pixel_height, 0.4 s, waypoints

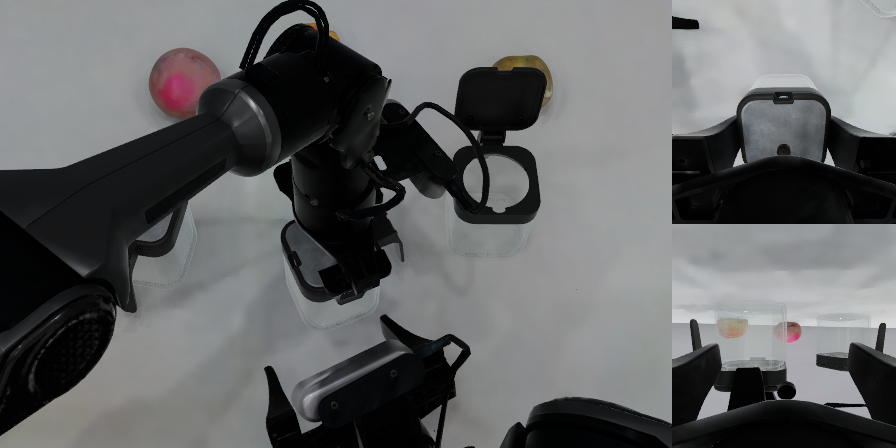R -4 694 279, -39 37 84, -91 0 -42, 98. L -5 671 366, 0 100 0, -39 0 92, 76. Camera 749, 0 86 51, 100 0 0

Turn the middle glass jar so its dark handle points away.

R334358055500500500501 L332253075499433499489
